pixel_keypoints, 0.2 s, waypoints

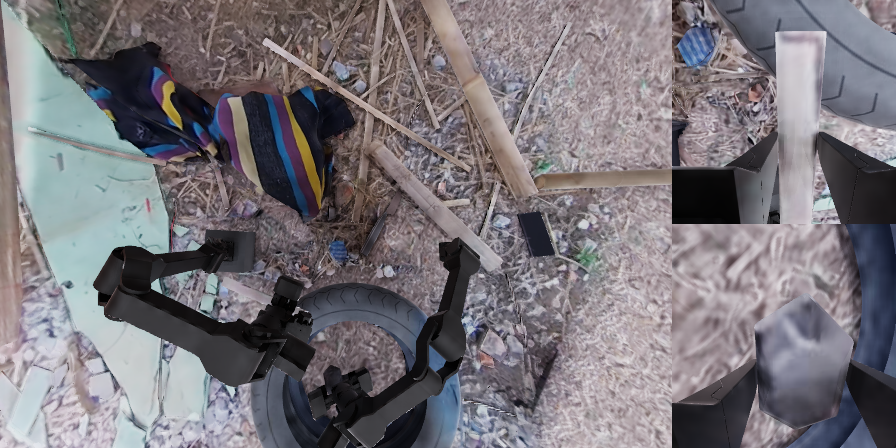R -3 501 705, -26 28 92, -92 22 -32, 53. L -133 219 581, 4 8 100, -37 93 -6, 23. Camera 834, 0 -5 -100

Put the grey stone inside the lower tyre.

R510755572504730551495736571 L449601516460591514461580512
